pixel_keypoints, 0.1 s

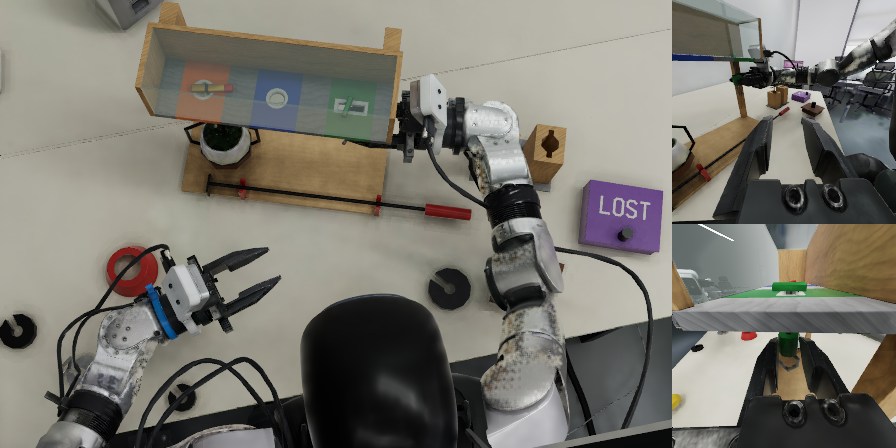R 15 -117 1004, -100 -3 0, 3 -96 28, 20. L -80 51 958, 89 -44 12, 45 86 -24, 29. Camera 1085, 0 -27 -96

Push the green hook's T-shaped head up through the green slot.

R615357499515363501516340496 L335636500441597499420536501
